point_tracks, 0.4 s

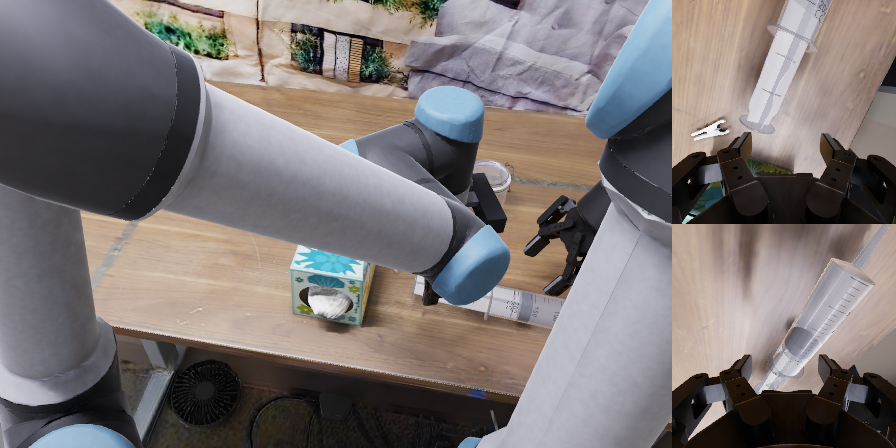R 311 68 824, -49 66 57, 12 70 -71, 70. L 130 80 809, 1 71 70, 12 70 -71, 70. Camera 713, -1 -71 -70
0: (603.5, 215.4, 0.756)
1: (531.2, 247.3, 0.856)
2: (554.6, 292.3, 0.792)
10: (433.5, 219.8, 0.724)
11: (431.6, 302.2, 0.777)
12: (417.0, 255.5, 0.841)

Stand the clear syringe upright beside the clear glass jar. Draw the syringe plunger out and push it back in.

0: (616.0, 230.1, 0.735)
1: (543.8, 255.3, 0.843)
2: (557.1, 302.2, 0.780)
10: (430.7, 211.6, 0.738)
11: (422.5, 293.1, 0.791)
12: (419.6, 247.5, 0.855)
